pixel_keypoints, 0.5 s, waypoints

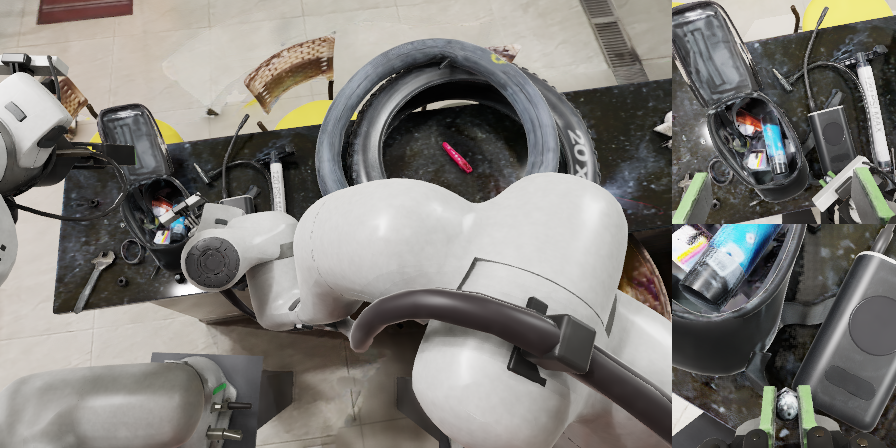R -251 58 853, -27 2 96, 76 -61 23, 18. L -348 -100 599, 4 -15 99, 100 0 -4, 91. Camera 907, -1 -33 -94

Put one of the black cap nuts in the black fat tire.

R462409372451433396460426391
